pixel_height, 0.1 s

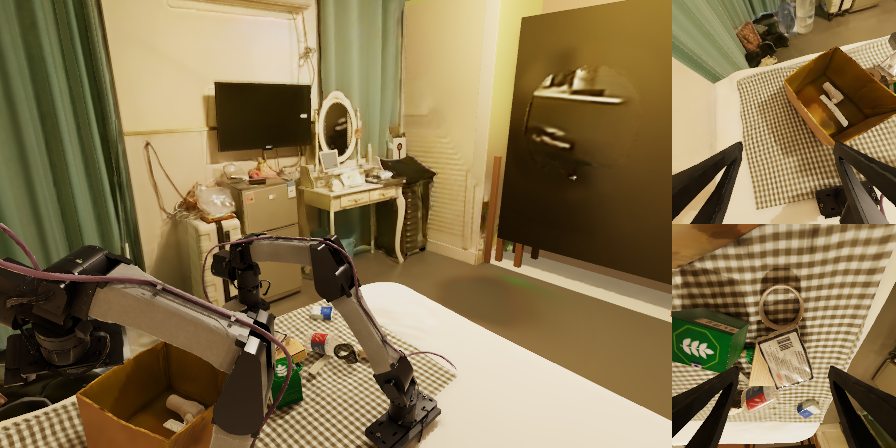R -229 626 958, -1 100 5, -67 -5 74, 89. L -414 410 530, -40 76 51, 86 13 49, 90. Camera 772, 0 32 95, 100 0 0

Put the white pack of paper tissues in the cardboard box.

R258329135498480502501 L071364362500500500500
